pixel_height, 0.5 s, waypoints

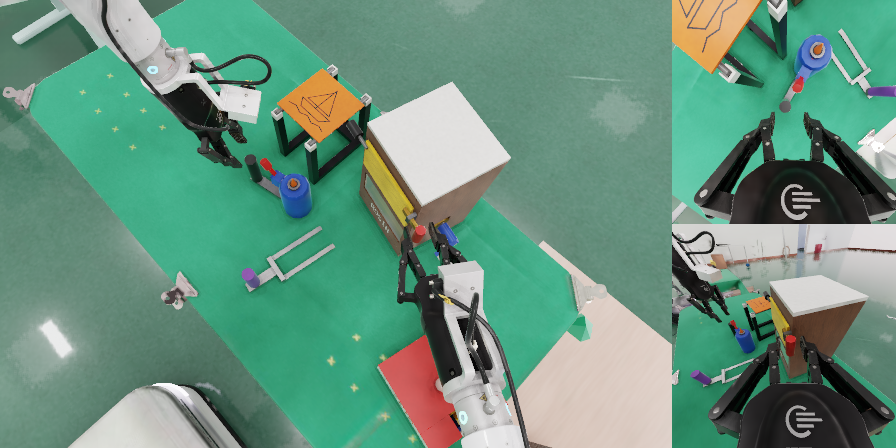R 128 645 221, -15 34 93, 99 0 16, 35. L -188 763 427, 25 97 -1, -10 1 -99, 49. Camera 895, 0 94 34, 100 0 0

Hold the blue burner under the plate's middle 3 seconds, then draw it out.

R420233250500500500501 L240151126499496499501
